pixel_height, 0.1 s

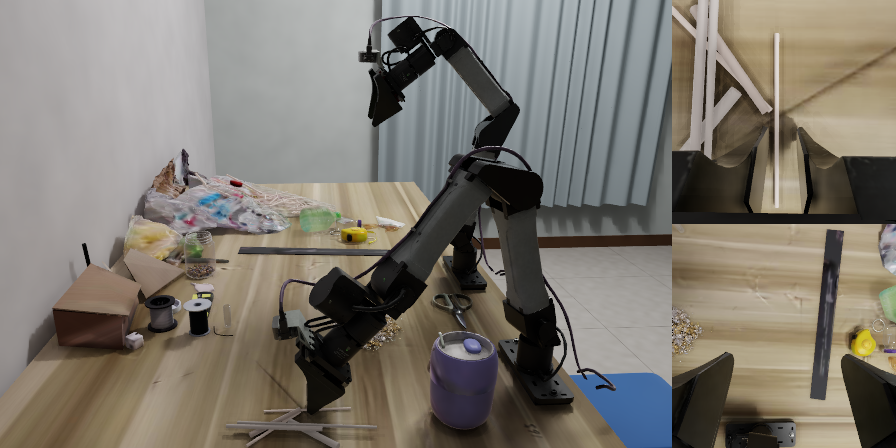R 94 173 1393, -79 62 0, -6 -7 100, 87. L -42 579 800, -68 73 -3, -5 -1 100, 24. Camera 597, 0 31 95, 100 0 0

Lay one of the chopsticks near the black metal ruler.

R373116425 L309402018499499502499
